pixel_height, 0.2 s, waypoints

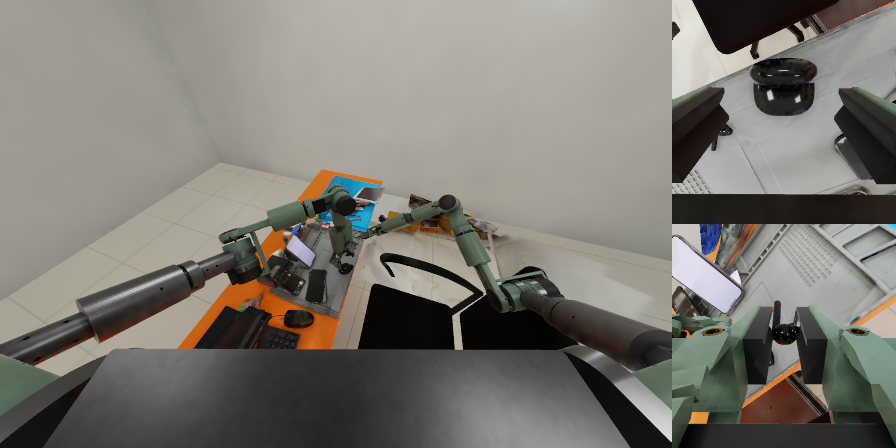R 127 629 524, -73 67 14, 63 58 51, 16. L 37 682 428, 13 98 -12, -67 -1 -74, 69. Base. Camera 753, 0 73 69, 100 1 0

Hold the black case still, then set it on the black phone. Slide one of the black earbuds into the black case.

R366235125500500501493 L345262063500500500502 B500500500
